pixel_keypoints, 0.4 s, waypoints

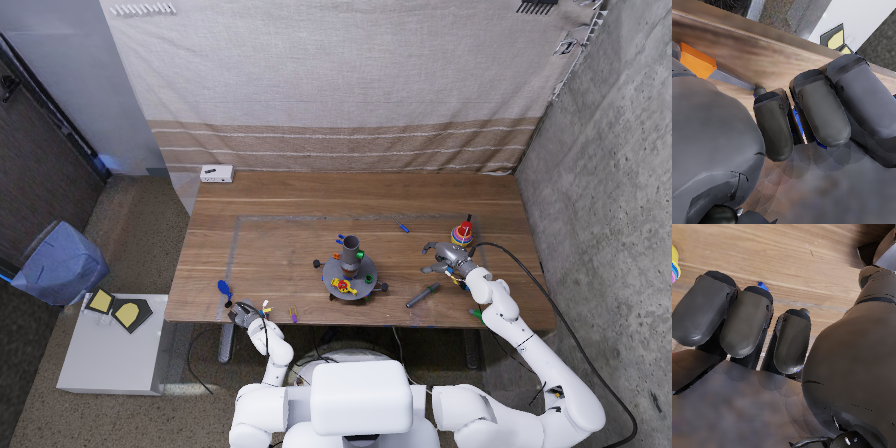R 309 132 1325, -43 42 80, -27 78 -56, 58, tips -56 -131 234, -56 -199 235, -22 -142 136, 2 -144 130, 17 -149 127. L -303 339 1442, 5 54 84, -92 -29 24, 72, tips -81 129 215, -84 217 215, -40 150 120, -16 154 117, 1 158 112. Camera 1402, -2 -54 -84

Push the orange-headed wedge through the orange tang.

R612538500591541502587573498t500500500i500500500r500500500 L412616494414630490426637498l500500500
